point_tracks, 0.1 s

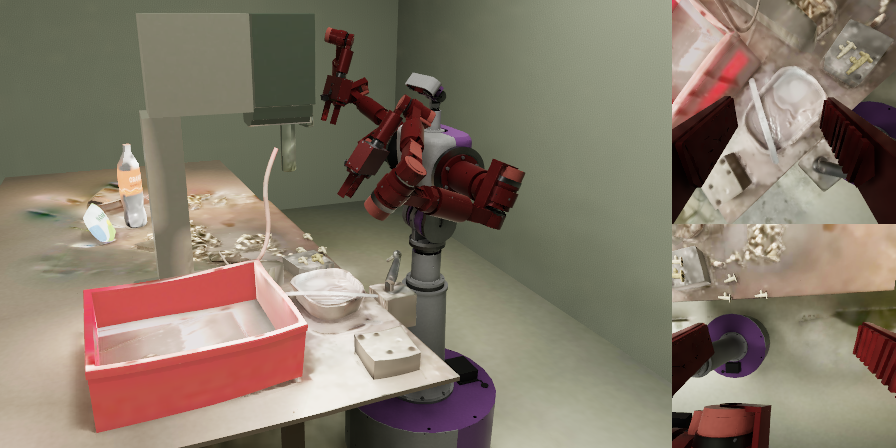R -27 -400 2268, -27 94 20, -35 -29 89, 92. L 31 -91 1721, -52 82 23, 36 -4 93, 55. Camera 838, 0 -94 -34
0: (337.5, 87.8, 2.244)
1: (334.1, 121.0, 2.219)
2: (324.0, 117.0, 2.318)
10: (368.9, 157.3, 1.693)
11: (350.9, 192.6, 1.756)
12: (342.1, 192.3, 1.686)

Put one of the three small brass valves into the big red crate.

0: (337.5, 87.8, 2.244)
1: (334.1, 120.9, 2.219)
2: (324.0, 116.9, 2.318)
10: (362.5, 162.8, 1.749)
11: (346.2, 196.5, 1.815)
12: (336.7, 196.9, 1.747)
